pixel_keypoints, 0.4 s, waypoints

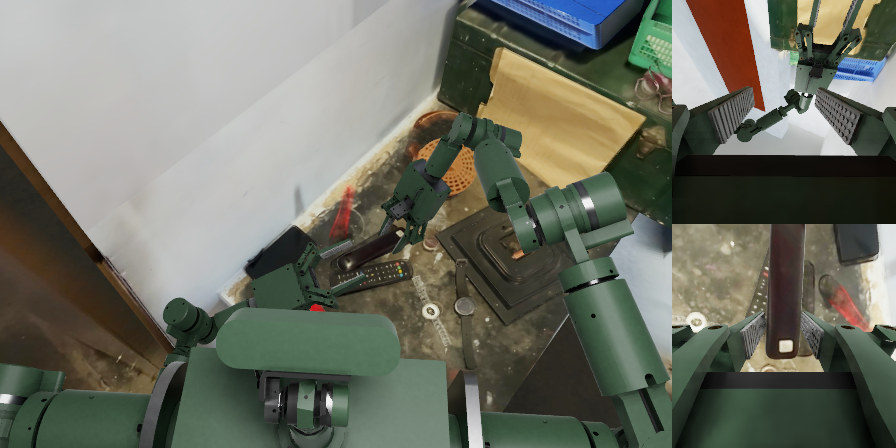R 125 35 1225, -29 60 75, -55 -74 38, 45. L 40 71 1072, 90 -42 -11, -33 -81 48, 73. Camera 1145, 0 -53 -85

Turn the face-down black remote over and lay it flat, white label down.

R611492450578562429566527434 L466591500512523501529586499
